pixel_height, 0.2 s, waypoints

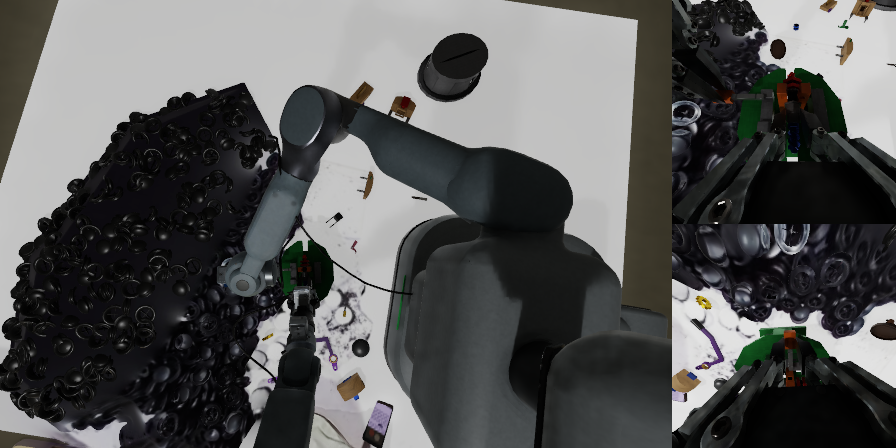R -190 996 -25, 0 100 0, -4 0 100, 15. L -95 1008 -44, -3 70 71, 100 0 5, 18. Camera 1187, 0 99 12, 100 0 0

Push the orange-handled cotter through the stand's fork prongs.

R274270191500500500485 L305276173500500500482
